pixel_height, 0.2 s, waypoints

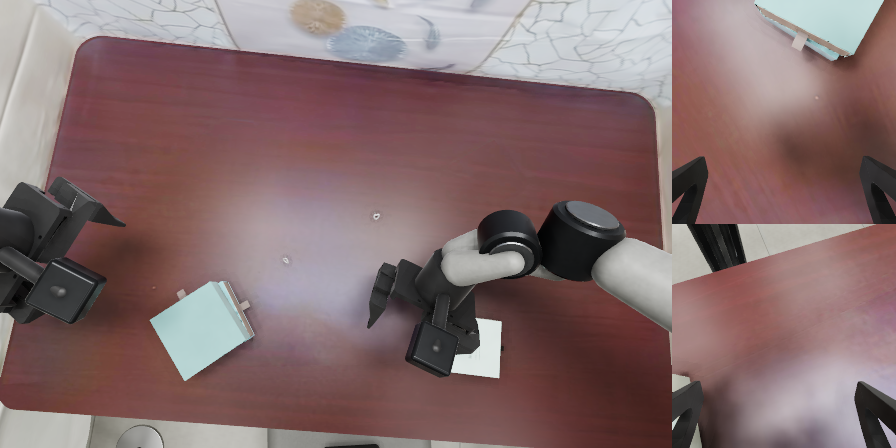R 112 511 -59, -30 71 -63, -90 -1 43, 89. L -261 439 39, 27 96 -5, -49 9 -87, 89. Camera 590, 4 98 18, 100 -4 0

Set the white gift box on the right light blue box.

R415337078502494500501 L089245157502500502501
